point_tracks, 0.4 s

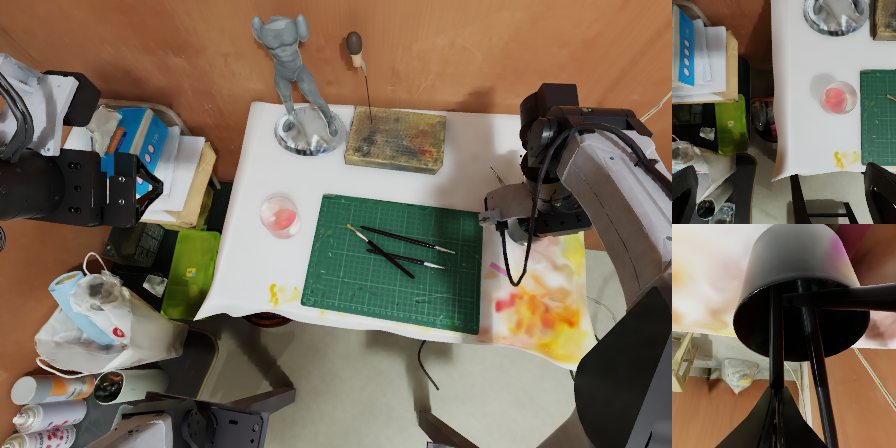R 356 -9 569, 57 33 75, 5 -93 37, 4. L -248 -46 401, 13 -13 98, 99 11 -12, 98. Camera 638, -8 -36 -93
0: (554.6, 186.9, 0.478)
1: (564.7, 225.3, 0.564)
2: (561.9, 211.2, 0.573)
10: (-3.3, 184.6, 0.283)
11: (160.7, 187.7, 0.394)
12: (63.0, 177.4, 0.408)

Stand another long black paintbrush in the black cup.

0: (545.8, 191.7, 0.488)
1: (557.3, 231.8, 0.573)
2: (553.6, 210.4, 0.586)
10: (-3.3, 184.7, 0.283)
11: (160.8, 187.8, 0.394)
12: (63.1, 177.5, 0.408)
